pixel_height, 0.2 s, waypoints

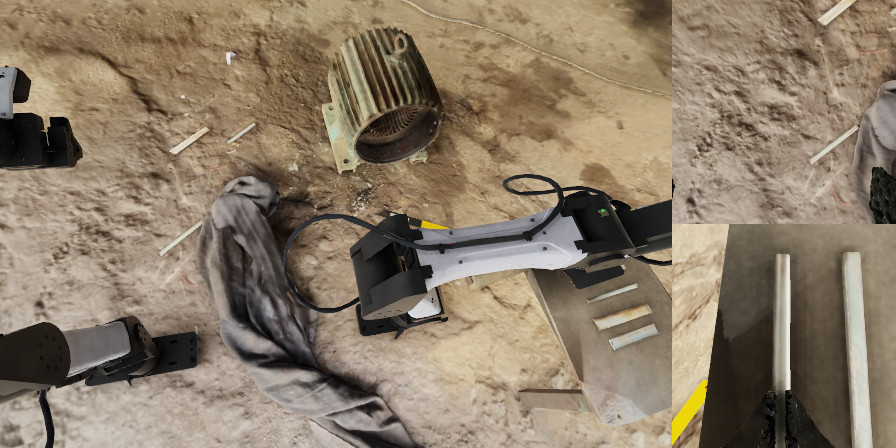R 478 529 207, 59 78 21, 31 2 -95, 7. L -391 458 310, -9 89 45, 99 1 17, 94. Camera 778, 9 90 42, 100 -10 0

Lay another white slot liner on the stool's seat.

R580259246498504498518 L041153320
